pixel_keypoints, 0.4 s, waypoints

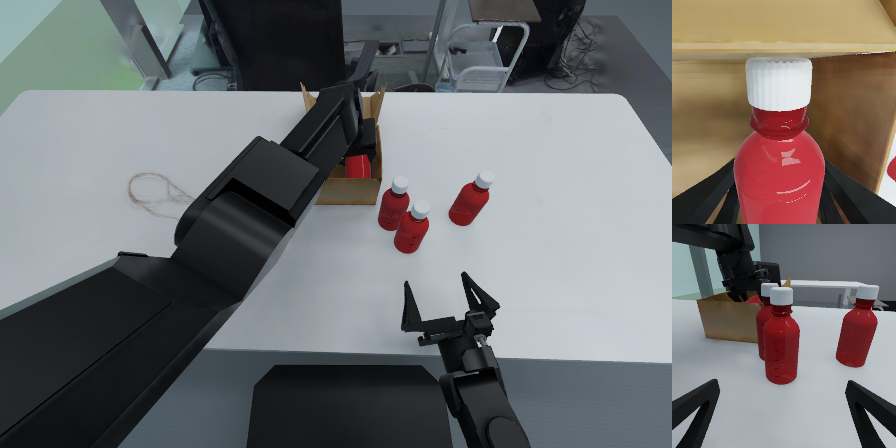R 172 102 510, -16 -85 50, 99 -14 6, 99. L 50 -143 673, 26 40 88, 97 -9 -24, 51. Base. Camera 580, -2 -50 -87

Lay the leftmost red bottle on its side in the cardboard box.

R625702500566597500633581500 L506361533524413537511416521 B500500500
